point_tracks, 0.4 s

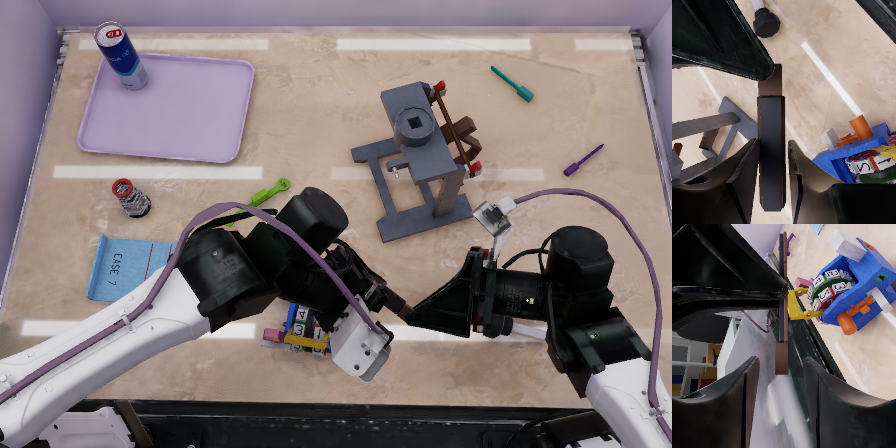R 105 109 724, -96 -10 27, 27 -8 96, 36. L 48 86 726, 75 34 57, -55 80 25, 22. Camera 907, -2 -37 -93
0: (518.2, 323.6, 0.692)
1: (416.2, 315.2, 0.698)
2: (422.1, 305.5, 0.751)
10: (299.5, 263.5, 0.658)
11: (364.6, 304.6, 0.731)
12: (383.1, 279.4, 0.721)

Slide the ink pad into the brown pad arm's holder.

0: (518.2, 322.2, 0.692)
1: (416.3, 312.2, 0.697)
2: (422.1, 302.6, 0.750)
10: (299.6, 263.5, 0.658)
11: (369.2, 298.2, 0.729)
12: (378.3, 285.8, 0.724)
